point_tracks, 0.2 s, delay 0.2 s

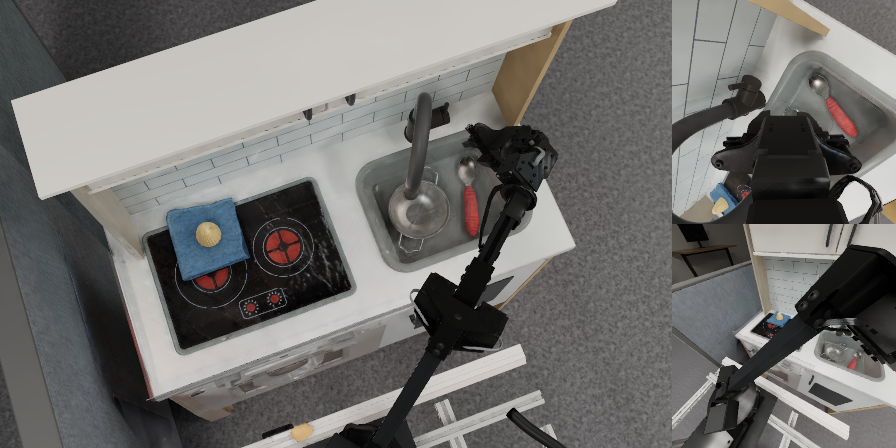R 206 -107 1256, -35 -8 93, 68 66 31, 27. Camera 1325, 0 -28 -96
0: (523.9, 150.2, 1.144)
1: (468.0, 138.6, 1.249)
2: (488.4, 161.0, 1.264)

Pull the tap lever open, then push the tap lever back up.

0: (507.5, 135.2, 1.135)
1: (461.0, 105.2, 1.237)
2: (477.7, 139.6, 1.257)
